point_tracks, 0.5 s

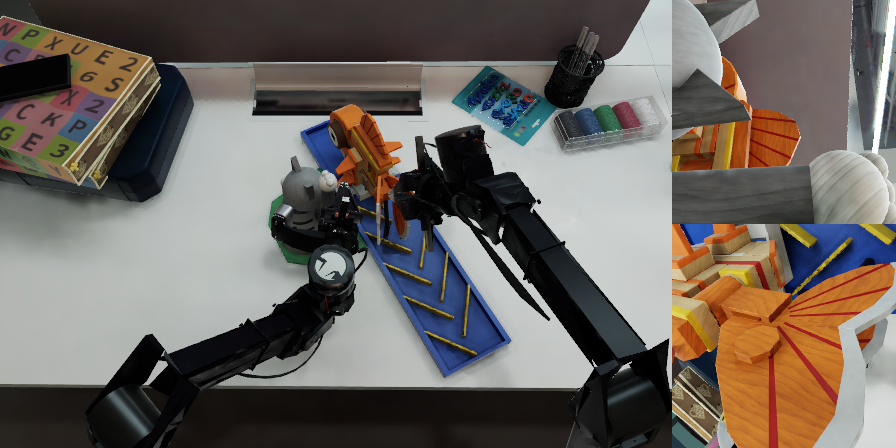R 94 -47 885, -49 -6 87, 12 98 13, 0. L 11 -52 863, 8 -86 50, 11 -49 -86, 0. Camera 938, -2 -47 -88
0: (445.4, 195.4, 0.781)
1: (394.9, 187.9, 0.884)
2: (396.2, 200.5, 0.887)
10: (337.0, 259.9, 0.804)
11: (343.8, 186.4, 0.855)
12: (342.2, 193.5, 0.872)

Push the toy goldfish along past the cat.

0: (469.9, 173.9, 0.801)
1: (415.6, 166.7, 0.901)
2: (416.8, 179.1, 0.905)
10: (337.0, 259.9, 0.804)
11: (343.7, 186.4, 0.855)
12: (342.2, 193.4, 0.872)
